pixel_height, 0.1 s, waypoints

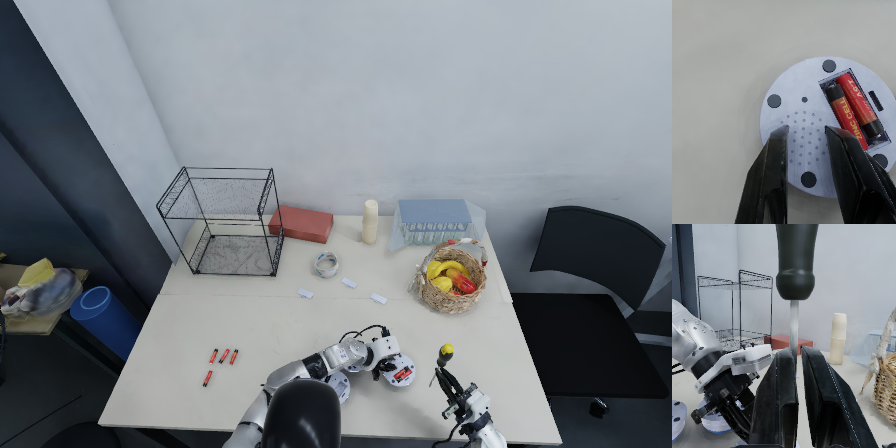R 220 812 302, -52 -32 79, 83 -1 55, 4. L 138 951 377, 73 67 10, 16 -2 -99, 20. Camera 1000, -2 72 70, 100 3 0

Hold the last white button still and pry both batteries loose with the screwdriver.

R447373192501502500496 L396362068499499499501
